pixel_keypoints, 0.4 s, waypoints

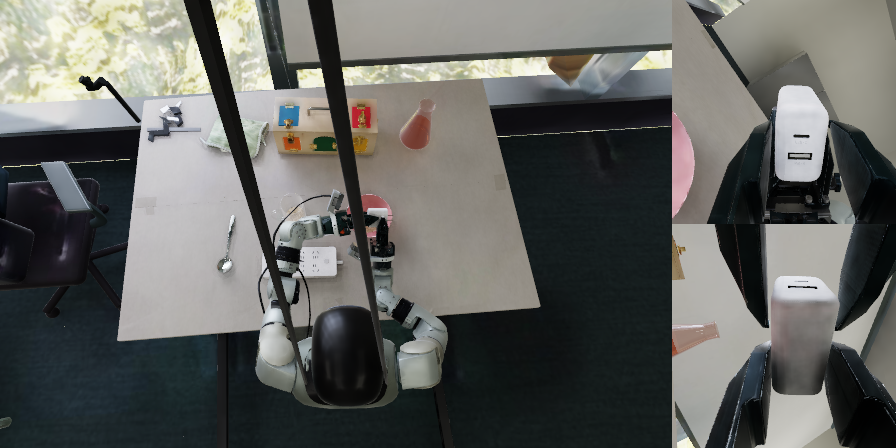R 120 -11 919, -1 -98 -21, 4 21 -98, 27. L 94 -17 915, 98 -18 0, 4 18 -98, 37. Camera 1037, 1 -32 -95

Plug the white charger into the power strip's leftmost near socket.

R545560500545492492547496508 L492503499539492514537489488
